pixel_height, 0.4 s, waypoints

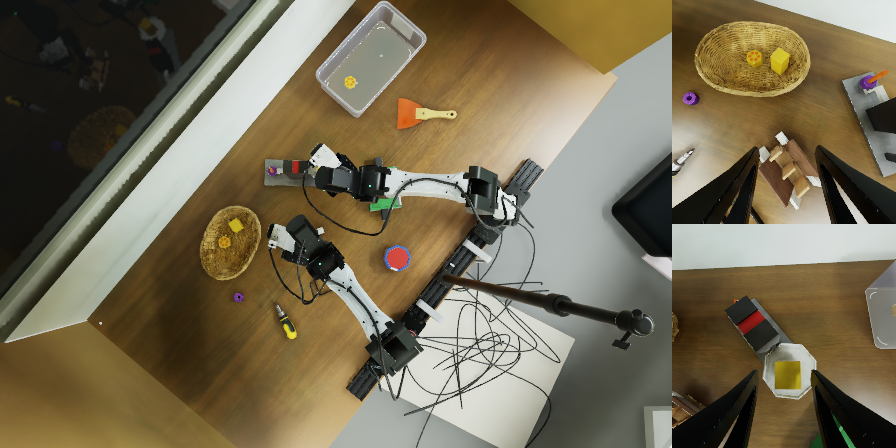R -32 1267 228, -47 80 38, 66 3 75, 49. L -133 1275 29, -54 82 18, 31 0 95, 53. Camera 1424, 0 100 6, 100 0 0

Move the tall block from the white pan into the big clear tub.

R325168121498501492501 L288240149500500500501
